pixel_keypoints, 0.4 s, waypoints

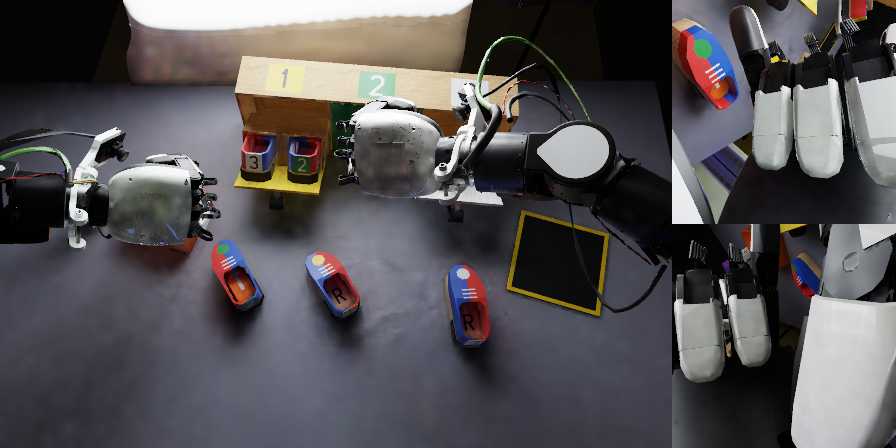R 67 -99 654, -7 15 99, 100 3 6, 40, tips 39 104 69, 43 39 74, 22 73 5, 37 71 -9, 48 71 -25. L -205 -37 699, 1 36 93, 99 9 -5, 38, tips 44 -104 71, 44 -39 74, 22 -72 11, 34 -72 -3, 47 -70 -18. Camera 726, 0 -40 -92

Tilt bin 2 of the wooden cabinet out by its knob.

R544296574513350565563354558t500500500i500500500 L315393500369462500323455500t500500500i500500500
